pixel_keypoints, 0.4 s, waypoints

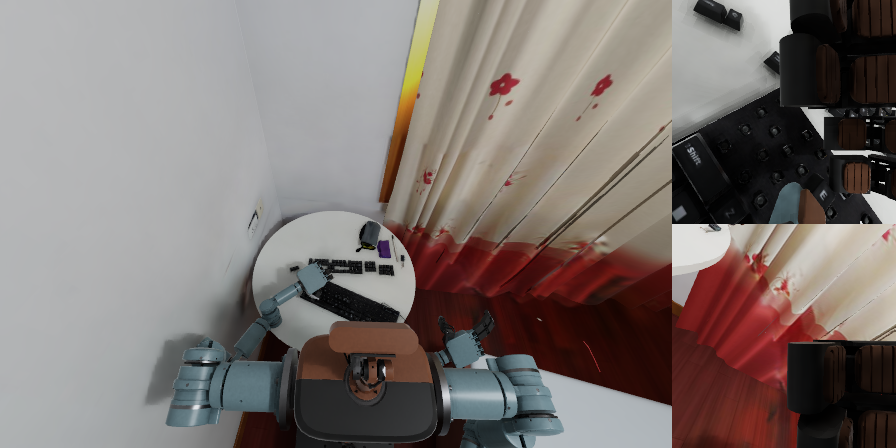R 473 381 1036, 0 -21 98, -100 1 0, 144, tips -79 -43 124, -125 -204 92, -100 -217 86, -14 -82 62, 6 -92 53. L -67 277 1232, -14 44 89, 55 -72 44, 17, tips -71 83 99, -70 110 106, -46 115 103, -12 82 61, 8 92 54. Camera 1176, 1 -64 -77

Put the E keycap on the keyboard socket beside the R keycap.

R636675500641645500601646500t500500500i500499499m500500500 L488580504487587501484594506t500500500m500500500r500500500l500500500
